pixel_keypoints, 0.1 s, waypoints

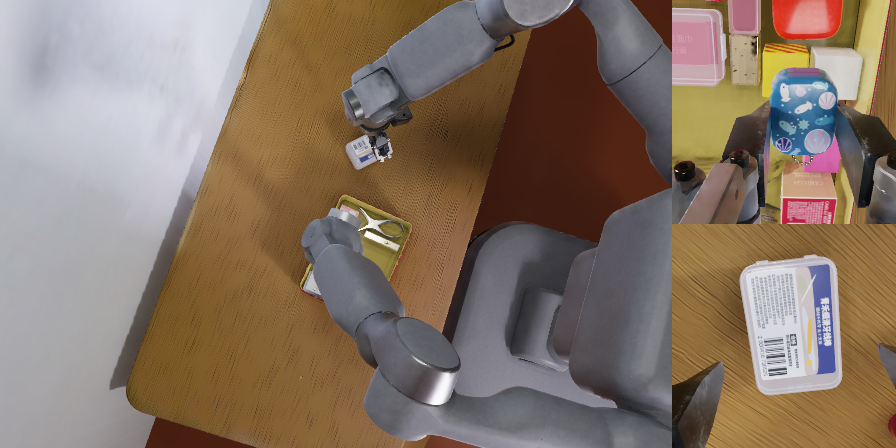R 74 -183 1414, 0 16 99, 47 87 -14, 80. L -9 81 1362, -1 16 99, -92 -38 6, 31. Camera 1448, 0 -17 -99

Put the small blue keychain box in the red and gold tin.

R536352500522347501545407500 L507528506497534506515545506
